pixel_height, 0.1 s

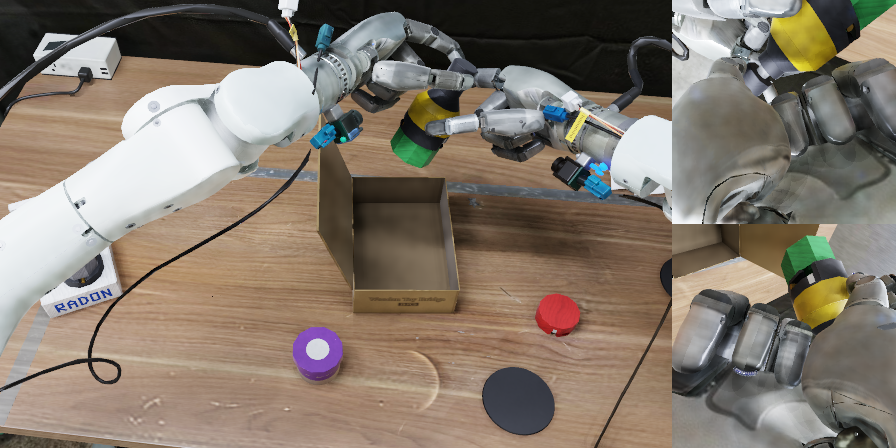R 117 549 566, -89 45 0, -15 -31 -94, 53, tips -47 -135 234, -45 -200 235, -13 -144 130, 6 -146 130, 25 -150 123. L 139 496 584, 89 45 -1, -10 21 97, 26, tips -36 145 235, -36 179 235, -12 143 138, 9 144 134, 28 149 125. Camera 849, 0 80 60, 100 0 0

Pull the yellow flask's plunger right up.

R438120300500500500457t500500500 L472055375501500499474t500500500r500500500
